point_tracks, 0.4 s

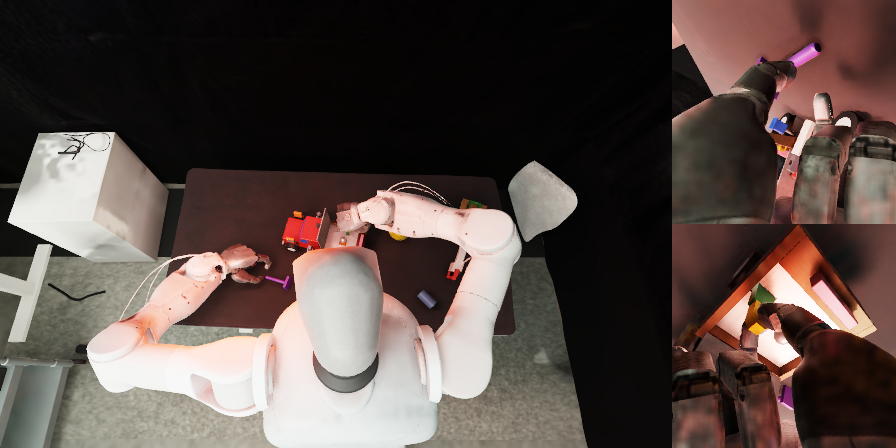R 43 15 1236, 4 16 99, 97 23 -7, 6, tips -46 -86 191, -45 -99 192, -28 -77 96, -8 -81 90, 9 -89 81. L -244 164 1237, 42 48 77, 34 -87 35, 26, tips -51 76 194, -51 112 195, -29 79 95, -10 81 92, 9 88 82. Camera 1248, 0 -38 -92
0: (348.5, 222.7, 1.117)
1: (344.9, 227.5, 1.237)
2: (352.5, 229.3, 1.235)
3: (-0.046, -0.086, 0.191)
4: (-0.045, -0.099, 0.192)
5: (-0.028, -0.077, 0.096)
6: (-0.008, -0.081, 0.090)
7: (0.009, -0.089, 0.081)
10: (241.7, 258.2, 1.145)
11: (266.4, 266.4, 1.245)
12: (260.8, 278.9, 1.229)
13: (-0.051, 0.076, 0.194)
14: (-0.051, 0.112, 0.195)
15: (-0.029, 0.079, 0.095)
16: (-0.010, 0.081, 0.092)
17: (0.009, 0.088, 0.082)

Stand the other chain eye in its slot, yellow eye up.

0: (348.4, 225.1, 1.136)
1: (345.7, 229.7, 1.255)
2: (351.4, 231.1, 1.254)
10: (241.7, 258.1, 1.144)
11: (266.3, 266.4, 1.245)
12: (260.7, 278.9, 1.229)
